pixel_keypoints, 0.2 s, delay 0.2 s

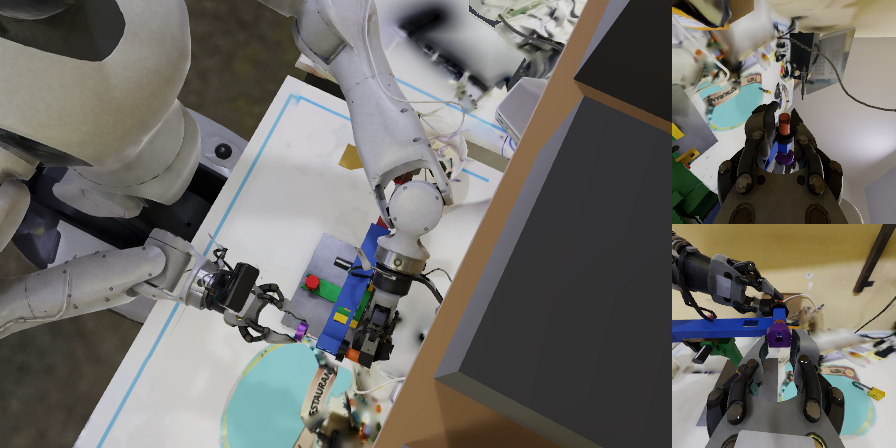R -62 166 951, 91 40 -12, -42 87 -24, 30. L 49 205 934, -29 94 16, -17 12 -98, 15. Camera 1199, 0 -29 -96

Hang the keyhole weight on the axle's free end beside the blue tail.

R397612499467651495461668503 L555590500531701508532694492
